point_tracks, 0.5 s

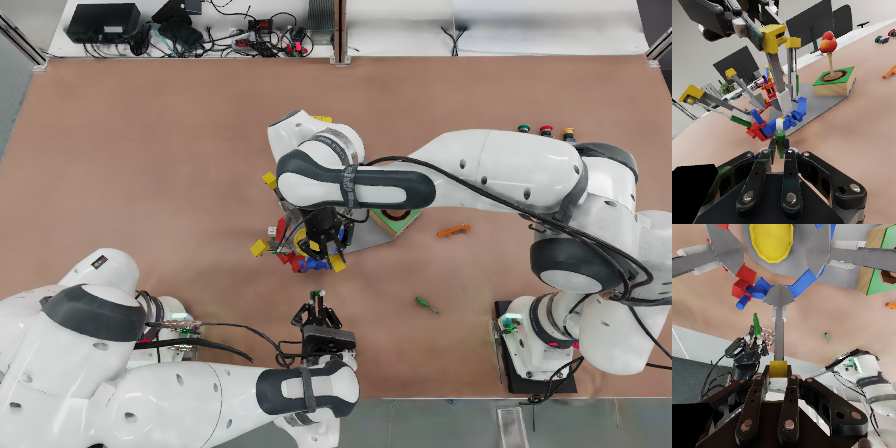R 1 86 822, 27 81 53, 89 -41 18, 26. L -52 198 930, -5 -72 69, 92 24 32, 14. Camera 1058, 0 -34 -94
0: (321.5, 219.2, 0.758)
1: (327.4, 264.8, 0.818)
2: (344.9, 256.4, 0.826)
10: (317.3, 341.2, 0.847)
11: (322.6, 299.4, 0.935)
12: (310.7, 297.2, 0.924)

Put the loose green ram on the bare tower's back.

0: (320.4, 219.1, 0.783)
1: (330.8, 260.9, 0.846)
2: (338.2, 257.3, 0.849)
10: (317.3, 341.3, 0.847)
11: (320.2, 298.9, 0.933)
12: (313.2, 297.6, 0.927)
